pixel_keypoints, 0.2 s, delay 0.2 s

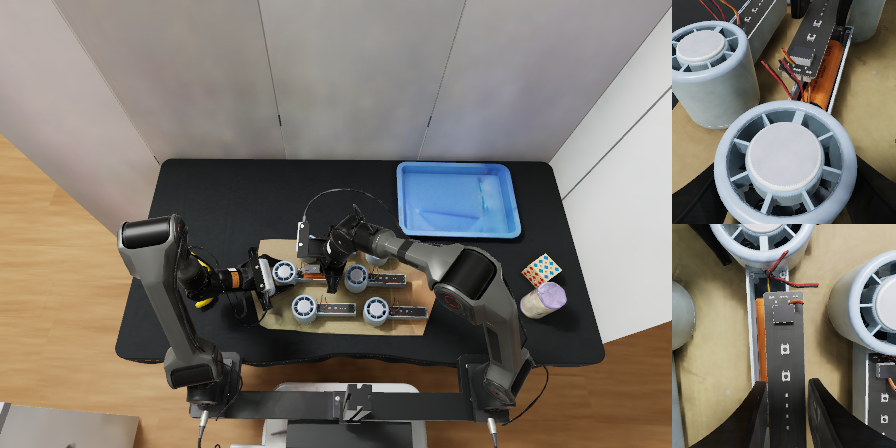R -25 109 1008, -23 42 88, 3 -90 44, 20. L -130 132 1040, 80 -1 60, 31 86 -40, 59. Camera 1013, 0 -46 -89

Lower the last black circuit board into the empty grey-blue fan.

R500539497488574499488555496 L406583500452587508448567492
